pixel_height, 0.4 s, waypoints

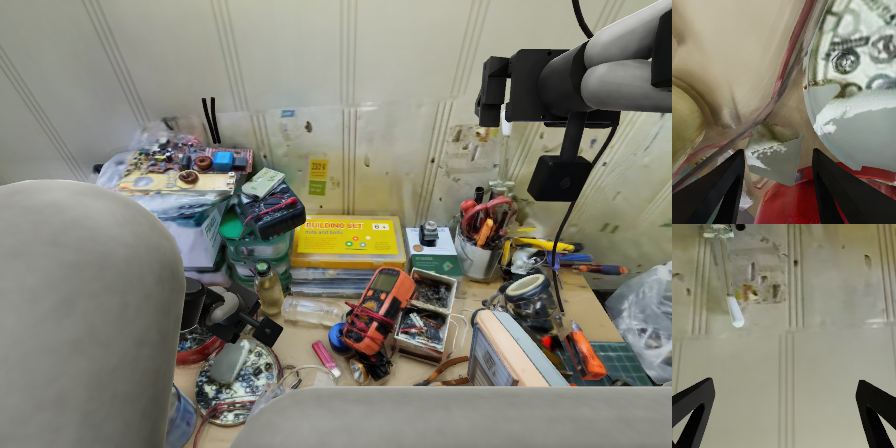R 219 191 383, 1 62 79, -100 -1 2, 89. L -206 656 342, 1 98 19, -48 17 -86, 44. Base. Camera 681, -1 72 70, 100 1 0

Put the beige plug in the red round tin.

R518107491500500500499 L243324025501501500501 B500500500
